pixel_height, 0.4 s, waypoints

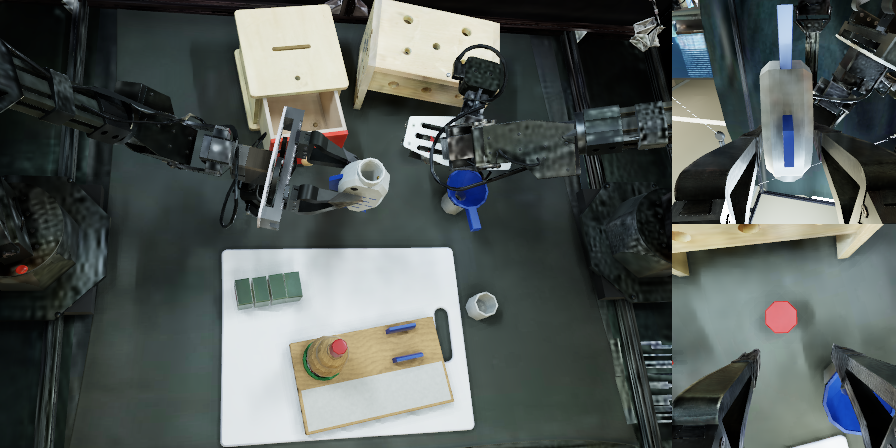R 292 771 403, 9 89 45, 98 -1 -18, 55. L 137 647 281, 99 0 -16, 16 0 99, 33. Camera 863, 16 93 33, 99 -17 0

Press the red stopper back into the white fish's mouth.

R430144082494503502501 L357183216500500500488
